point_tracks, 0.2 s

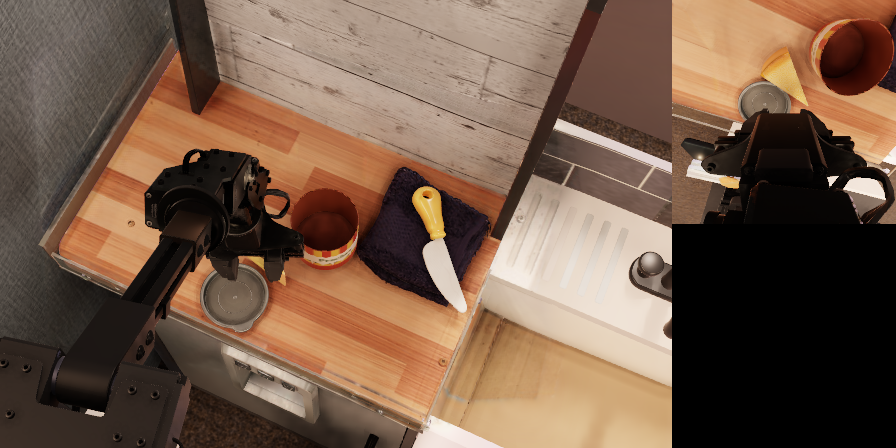R -75 35 847, 5 45 89, 100 2 -6, 28. Camera 866, 0 -38 -93
0: (232.5, 200.6, 0.740)
1: (225.1, 263.0, 0.848)
2: (278.7, 264.4, 0.845)

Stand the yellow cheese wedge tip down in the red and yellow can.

0: (227.0, 182.6, 0.747)
1: (219.4, 257.4, 0.851)
2: (280.9, 249.9, 0.850)
